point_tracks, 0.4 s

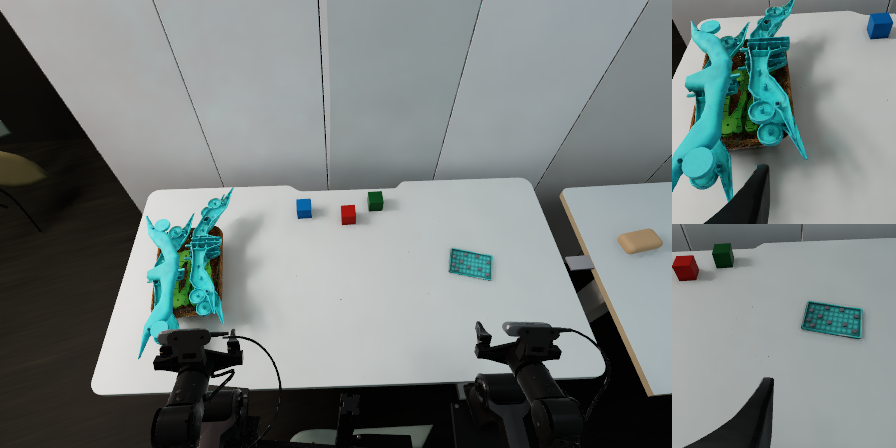R 364 226 831, -1 -40 91, 100 2 1, 100. L -273 240 808, -10 -34 93, 99 -3 10, 100. Camera 1095, -2 -56 -83
0: (529.2, 369.4, 0.721)
1: (476.0, 327.6, 0.830)
2: (530.6, 328.3, 0.831)
10: (193.2, 378.1, 0.696)
11: (236.1, 335.6, 0.813)
12: (177.9, 339.0, 0.802)

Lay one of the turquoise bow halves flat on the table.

10: (198.8, 334.4, 0.736)
11: (231.6, 316.2, 0.859)
12: (195.3, 313.1, 0.852)
